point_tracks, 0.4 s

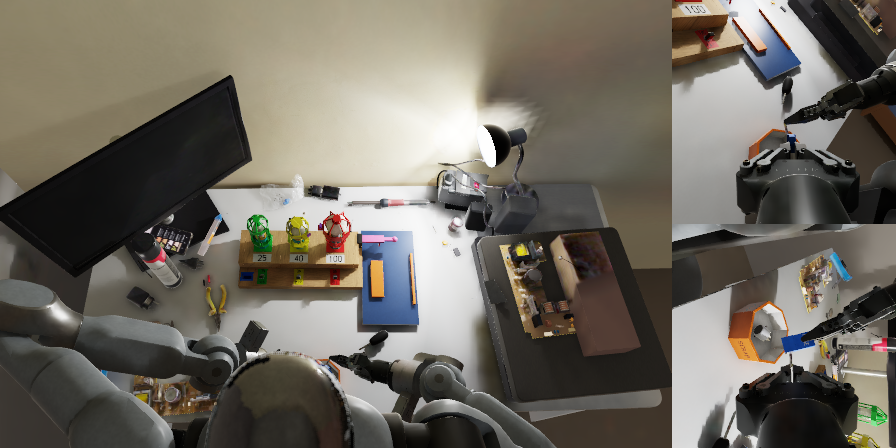R -8 329 1201, -79 -3 61, -47 -61 -64, 3. L -45 345 1173, 67 26 70, 63 32 -71, 8. Camera 1305, 2 -44 -90
0: (374.1, 369.5, 1.128)
1: (335.1, 361.1, 1.209)
2: (330.5, 356.9, 1.194)
10: (279.6, 366.1, 1.089)
11: (320.8, 371.9, 1.163)
12: (313.8, 365.8, 1.183)

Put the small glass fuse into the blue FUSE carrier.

0: (369.8, 380.8, 1.113)
1: (334.3, 364.3, 1.202)
2: (329.7, 361.8, 1.188)
10: (279.8, 365.9, 1.089)
11: (320.0, 370.8, 1.166)
12: (315.0, 366.4, 1.180)
